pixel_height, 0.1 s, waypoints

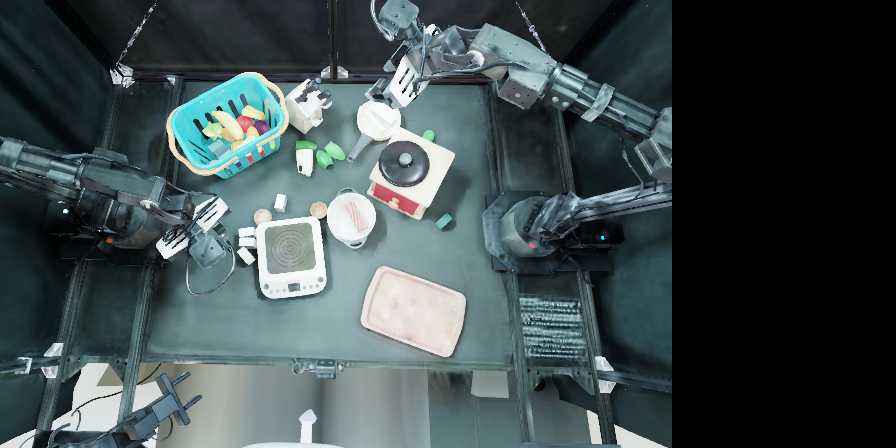R 74 592 450, -57 74 36, -54 -1 -84, 62. L -268 776 172, 19 95 -23, 74 1 68, 35. Camera 876, -1 96 27, 100 1 0

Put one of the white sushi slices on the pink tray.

R385086266497500496501 L217247099500500500499
